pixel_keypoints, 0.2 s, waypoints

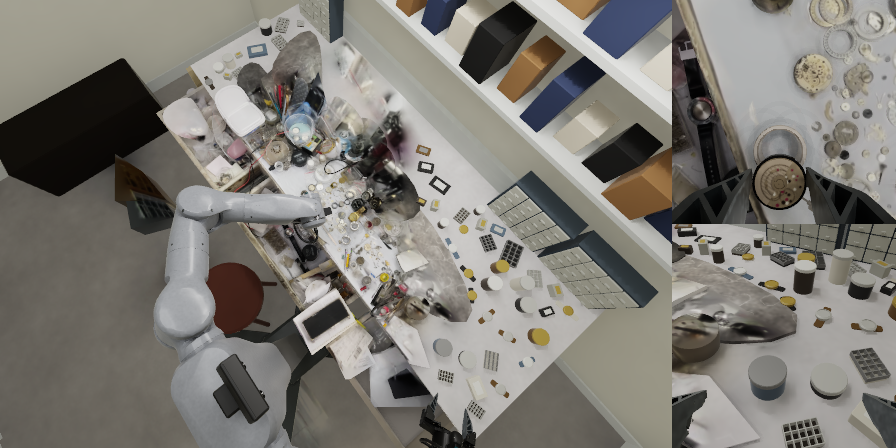R 324 509 875, 42 -54 73, 88 45 -17, 82. L -87 -17 1190, -6 8 99, 96 -28 8, 29. Camera 1187, 0 -28 -96

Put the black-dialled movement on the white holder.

L476485510482488509473492510
